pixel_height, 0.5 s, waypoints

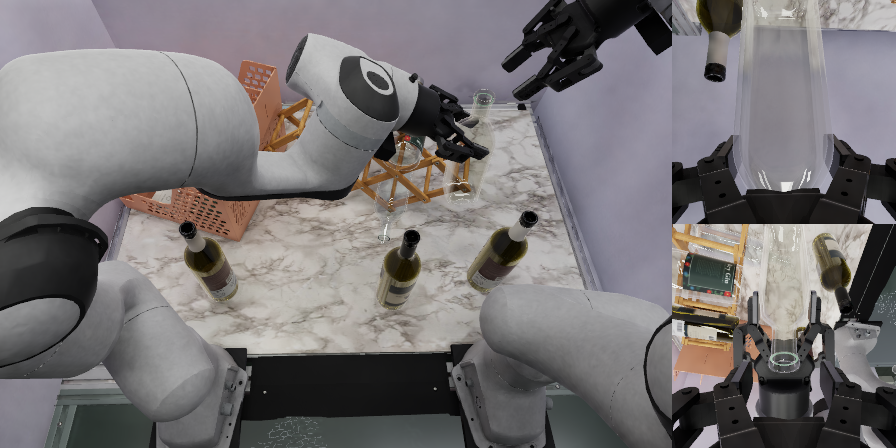R 265 419 484, -58 81 -6, 5 -3 -100, 52. L 236 543 480, 87 49 3, -5 3 100, 60. Camera 935, 1 87 50, 100 -1 0

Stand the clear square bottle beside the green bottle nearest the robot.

R520074517500500499500 L473138392500500500460
